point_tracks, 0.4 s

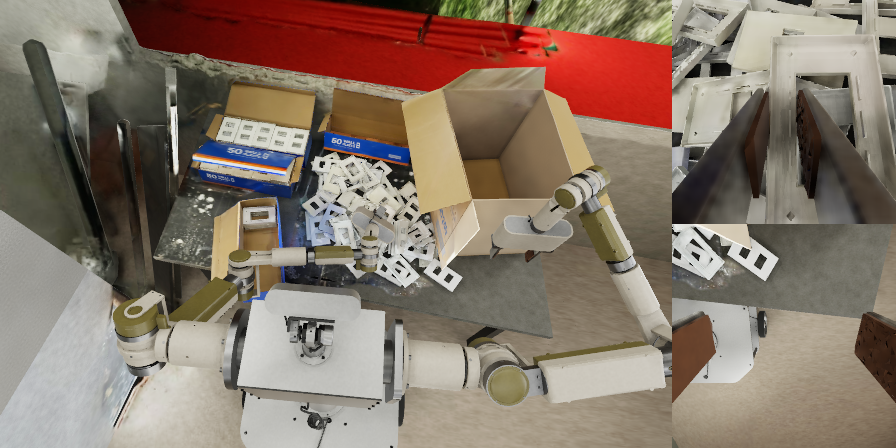R 457 80 1078, 0 45 89, 100 8 -4, 84. L 145 -34 1479, 16 -28 95, 86 52 1, 15. Camera 1386, 1 -46 -89
0: (529.7, 235.1, 0.970)
1: (490.4, 252.9, 1.080)
2: (530.6, 256.2, 1.076)
10: (373.9, 223.8, 1.365)
11: (380.5, 217.0, 1.479)
12: (372.0, 211.9, 1.478)

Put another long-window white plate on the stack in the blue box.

10: (373.4, 219.7, 1.334)
11: (378.2, 211.9, 1.448)
12: (373.3, 209.0, 1.448)
